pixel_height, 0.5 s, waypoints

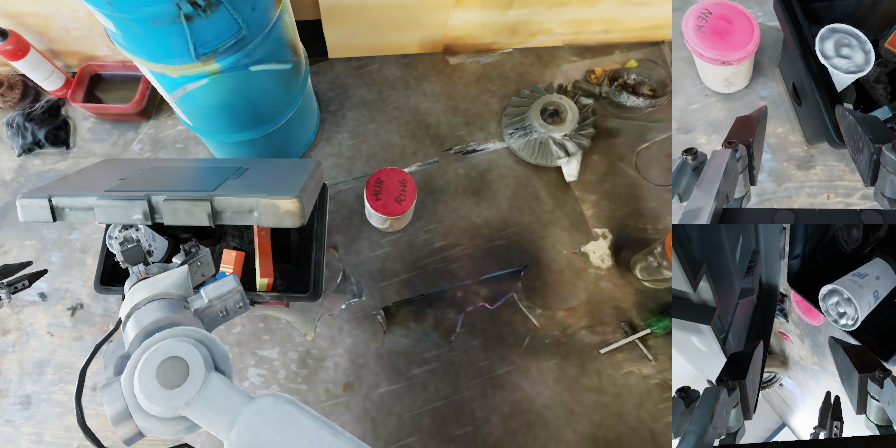R -354 540 146, -59 54 60, 6 77 -64, 46. L -571 612 121, 42 71 57, 90 -25 -36, 45. Camera 837, -10 95 29, 99 10 0

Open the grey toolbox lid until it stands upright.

R123170350501500501501 L033269225499501500501
